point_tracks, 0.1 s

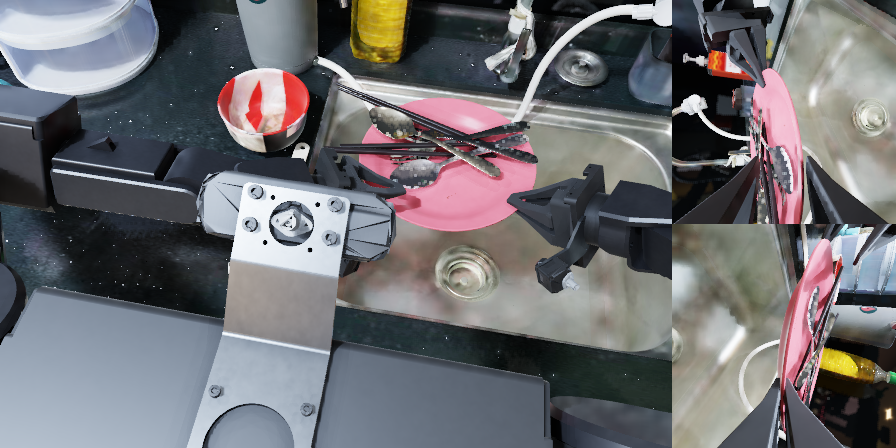R 217 -26 690, -70 -22 68, -35 -73 -59, 3. L 63 -26 674, 92 0 40, -27 74 61, 35. Camera 660, 0 -54 -84
0: (622.4, 224.5, 0.608)
1: (519.9, 209.0, 0.697)
2: (516.8, 194.4, 0.683)
10: (292.4, 200.2, 0.625)
11: (382.4, 219.6, 0.691)
12: (397.8, 183.3, 0.657)

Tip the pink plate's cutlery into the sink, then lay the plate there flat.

0: (623.2, 224.4, 0.606)
1: (520.3, 207.3, 0.694)
2: (517.6, 194.8, 0.682)
10: (259.5, 197.6, 0.614)
11: (353.6, 217.7, 0.680)
12: (368.0, 180.1, 0.646)
